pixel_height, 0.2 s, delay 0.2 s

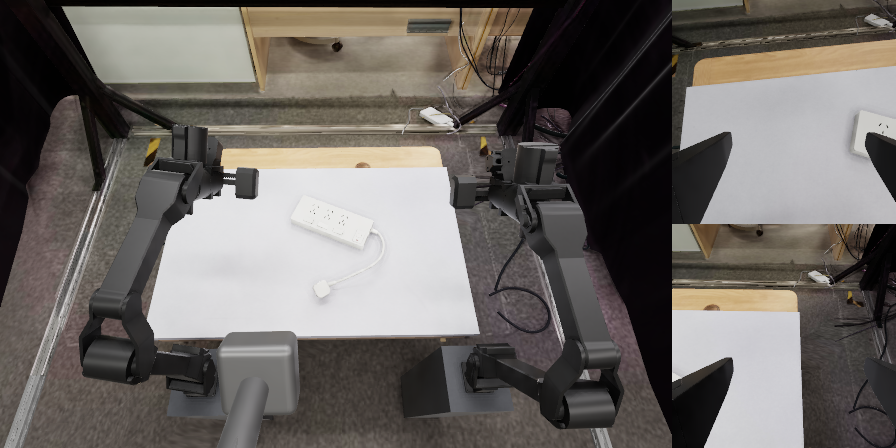R 314 637 447, -2 66 75, 100 -1 3, 86. L -243 668 481, 7 76 65, 99 0 -11, 86. Camera 908, 0 88 48, 100 0 0

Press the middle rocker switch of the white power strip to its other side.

R485183271500500500501 L290197139463523506500
